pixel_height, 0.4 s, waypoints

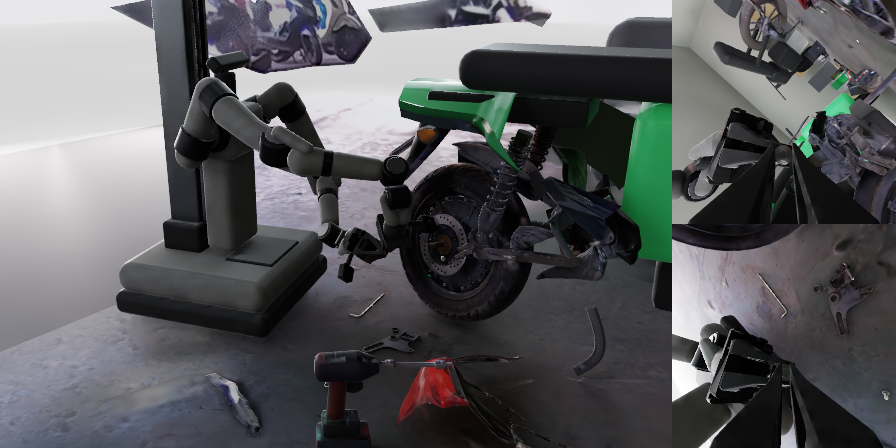R 138 652 1602, -8 80 59, 22 60 -77, 7. L 121 670 1615, 58 -8 -81, 66 63 41, 15. Camera 956, 0 34 94, 100 0 0

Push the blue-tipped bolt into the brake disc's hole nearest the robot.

R389249303501501501524 L382252288500500500496
